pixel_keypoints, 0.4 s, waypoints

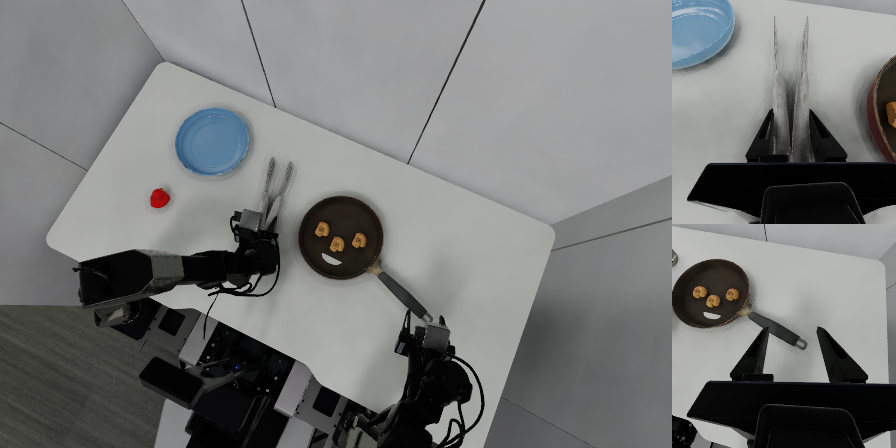R 185 196 774, 20 -66 73, 97 21 -8, 66. L -178 -15 951, 20 -68 71, 97 22 -6, 43. Camera 939, -1 -22 -97

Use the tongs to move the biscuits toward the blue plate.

R587722500567632500610647499 L415551426445502436423493435
